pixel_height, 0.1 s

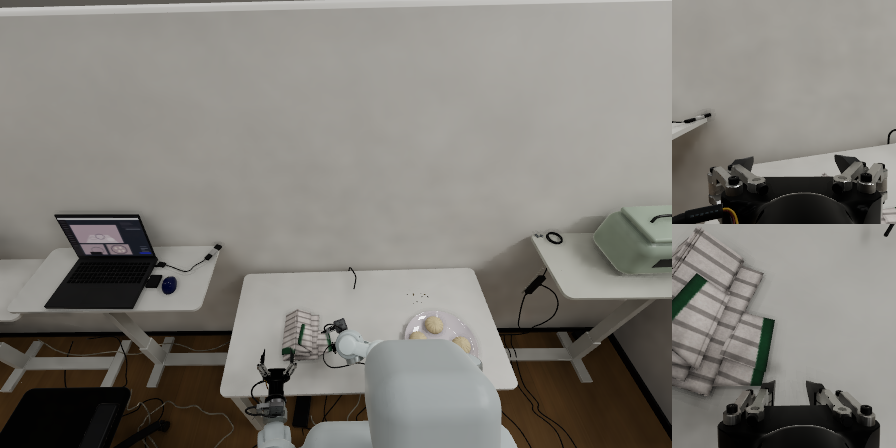R -7 1307 573, -11 91 40, 94 -2 33, 35. L -235 1148 490, -10 11 99, 98 16 8, 90. Camera 1356, -1 72 70, 100 2 0

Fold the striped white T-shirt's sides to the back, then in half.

R336344048499504498499
